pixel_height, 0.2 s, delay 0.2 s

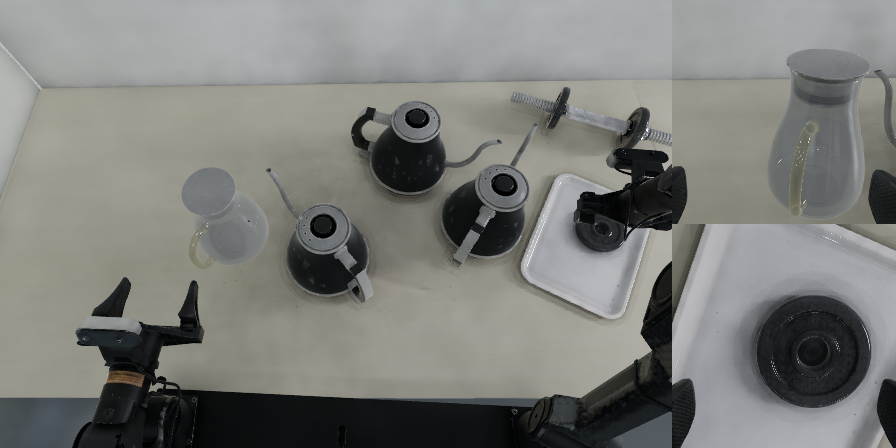R 473 779 343, 3 98 19, 99 0 -12, 100. L -294 678 188, 4 24 97, 100 3 -5, 100. Camera 869, -3 92 40, 100 3 0

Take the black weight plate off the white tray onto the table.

R615217082493499502500
